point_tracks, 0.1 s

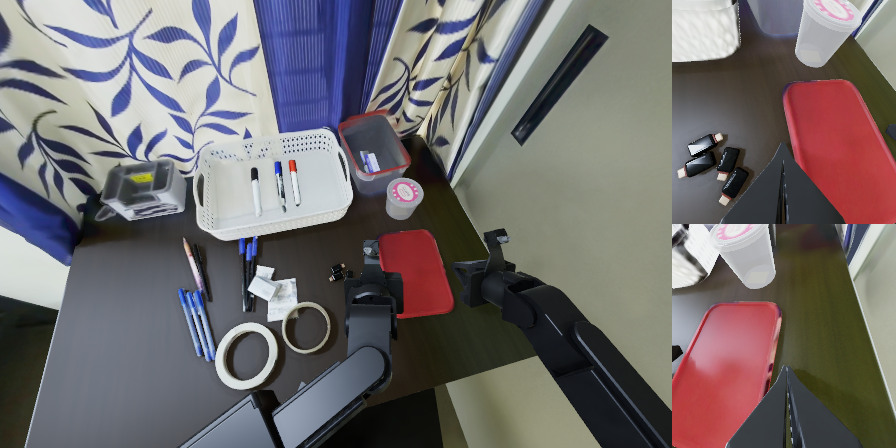R 252 91 568, -32 -21 92, 94 -15 29, 1. L 82 104 561, 18 -27 95, 98 -3 -19, 0. Base. Camera 553, 0 -50 -86
0: (508.6, 293.2, 0.457)
1: (452.5, 268.6, 0.565)
2: (460.5, 266.7, 0.571)
10: (372.8, 306.4, 0.447)
11: (380.5, 274.3, 0.559)
12: (370.7, 274.2, 0.563)
base: (0.000, 0.000, 0.000)

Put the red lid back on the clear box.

0: (507.2, 292.5, 0.458)
1: (451.2, 268.0, 0.565)
2: (459.3, 266.0, 0.571)
